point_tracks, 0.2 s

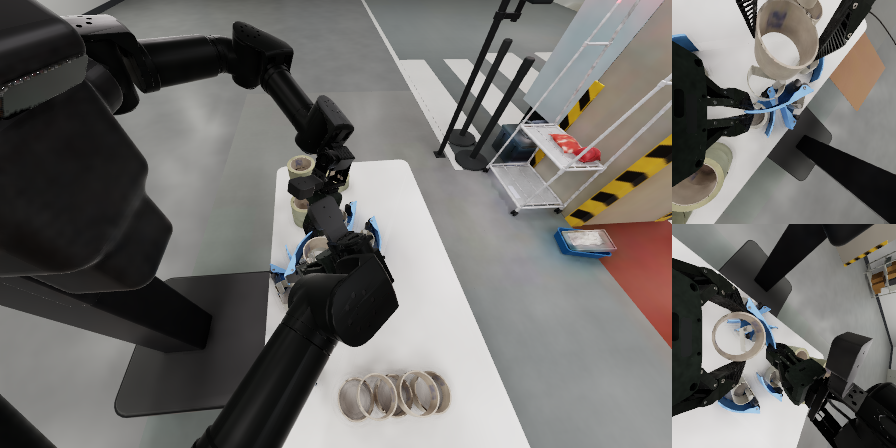R -45 77 609, -38 4 93, 81 -47 35, 82. L -74 40 717, -30 79 53, -73 -55 40, 6. Camera 717, 0 -60 -80
0: (336.2, 258.8, 0.498)
1: (301.0, 264.8, 0.591)
2: (334.8, 244.2, 0.627)
10: (322.1, 203.7, 0.653)
11: (308.2, 234.8, 0.722)
12: (314.1, 239.7, 0.712)

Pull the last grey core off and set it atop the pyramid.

0: (337.8, 280.7, 0.472)
1: (314.3, 272.4, 0.582)
2: (337.7, 264.2, 0.595)
10: (323.3, 207.7, 0.645)
11: (312.4, 241.8, 0.707)
12: (318.1, 244.8, 0.701)
